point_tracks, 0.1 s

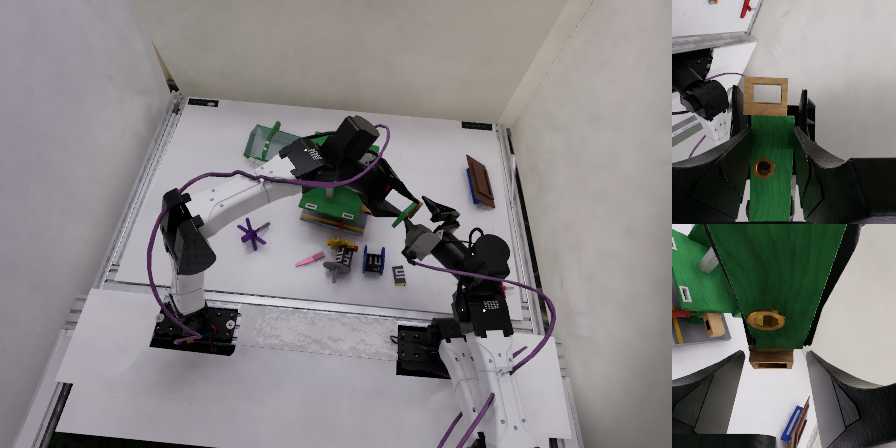R 171 -27 752, -62 -68 39, 51 -73 -46, 60. L 147 -38 734, 81 30 50, 53 -74 -41, 38. Camera 922, 2 -47 -88
0: (457.9, 251.3, 0.705)
1: (404.6, 224.8, 0.770)
2: (427.7, 197.1, 0.733)
10: (362.1, 185.2, 0.674)
11: (415.1, 195.0, 0.722)
12: (397.9, 216.2, 0.746)

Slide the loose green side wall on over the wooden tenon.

0: (458.0, 251.3, 0.705)
1: (405.3, 224.1, 0.769)
2: (427.0, 197.9, 0.734)
10: (362.2, 185.1, 0.674)
11: (409.4, 202.1, 0.730)
12: (403.5, 209.3, 0.738)
